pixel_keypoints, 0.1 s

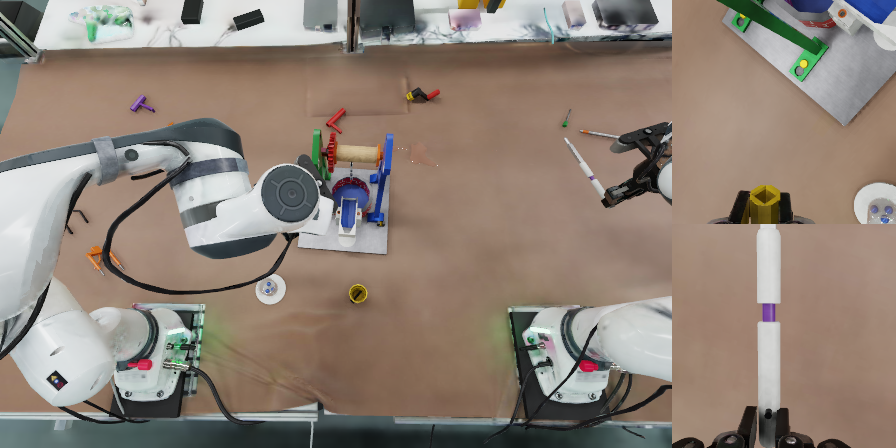R 671 -55 806, 5 36 93, 95 -29 6, 14. L -136 -22 733, -22 3 97, 51 85 9, 18. Camera 930, -3 -33 -94

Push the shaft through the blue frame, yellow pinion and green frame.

R804427470759464476766458476 L462475471454475473450462472
